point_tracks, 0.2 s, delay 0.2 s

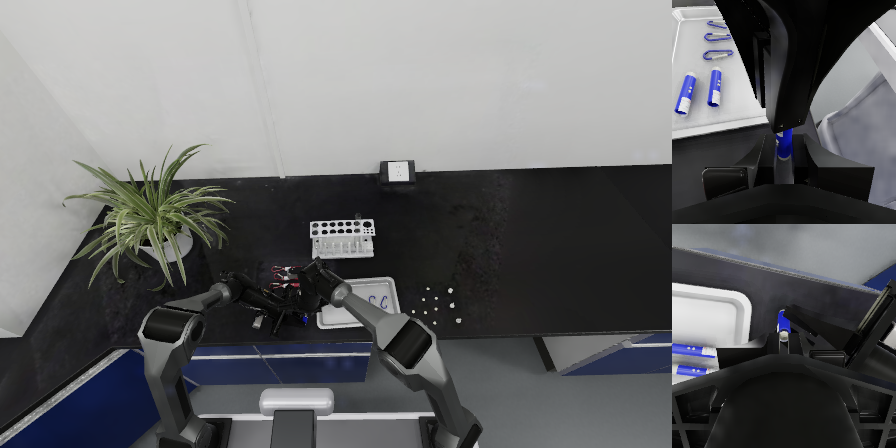R -87 253 867, -18 60 78, -96 8 -28, 7. L -103 287 904, 77 52 37, -17 72 -67, 12. Camera 921, -3 -63 -77
0: (310.4, 294.2, 0.773)
1: (310.6, 311.0, 0.871)
2: (301.2, 312.6, 0.863)
10: (267.6, 302.6, 0.859)
11: (300.2, 324.8, 0.893)
12: (302.8, 314.7, 0.915)

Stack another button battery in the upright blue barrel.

0: (310.4, 295.3, 0.783)
1: (310.5, 312.4, 0.879)
2: (302.7, 313.7, 0.872)
10: (267.5, 302.6, 0.859)
11: (300.7, 322.8, 0.897)
12: (302.3, 316.6, 0.910)
